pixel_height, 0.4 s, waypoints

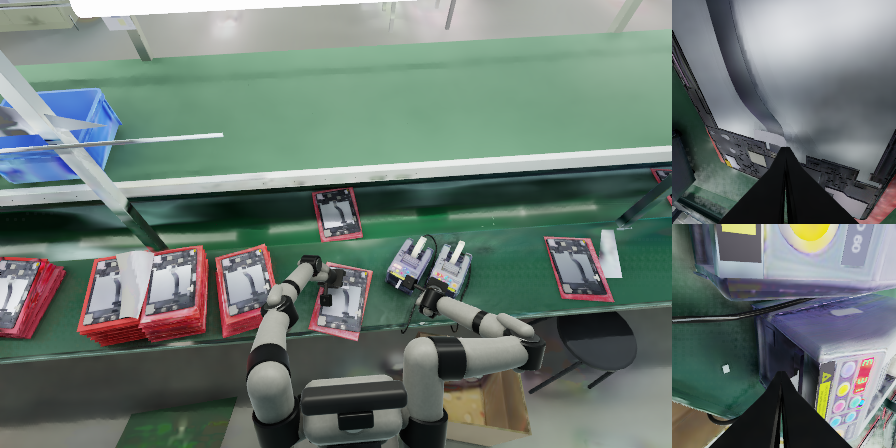R 342 1198 524, 28 81 52, 39 -59 70, 0. L 0 1275 584, 44 89 10, -88 41 24, 0. Camera 1303, -1 83 56, 100 2 0

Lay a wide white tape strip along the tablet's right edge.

R433293106495501501500 L339284032498500500518
